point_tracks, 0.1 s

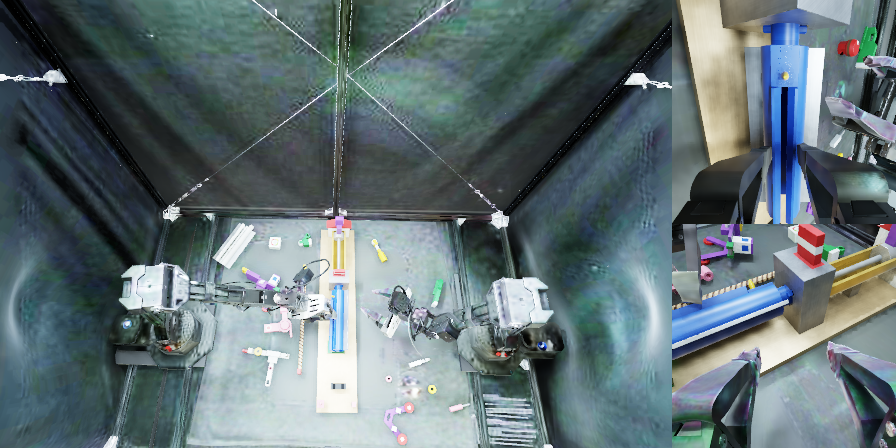R 111 237 1145, -82 -25 51, 48 -79 39, 50. L -16 280 1132, 70 33 64, 72 -31 -63, 21. Camera 1216, 2 -45 -89
0: (408.6, 316.7, 1.084)
1: (367.2, 311.9, 1.131)
2: (377.4, 292.0, 1.159)
10: (300.4, 309.3, 1.056)
11: (335.4, 315.7, 1.119)
12: (325.8, 317.8, 1.145)

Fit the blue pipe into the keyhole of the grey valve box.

0: (408.6, 316.7, 1.084)
1: (367.2, 312.0, 1.131)
2: (377.5, 291.9, 1.159)
10: (300.9, 308.2, 1.058)
11: (333.3, 315.0, 1.128)
12: (328.6, 316.1, 1.140)
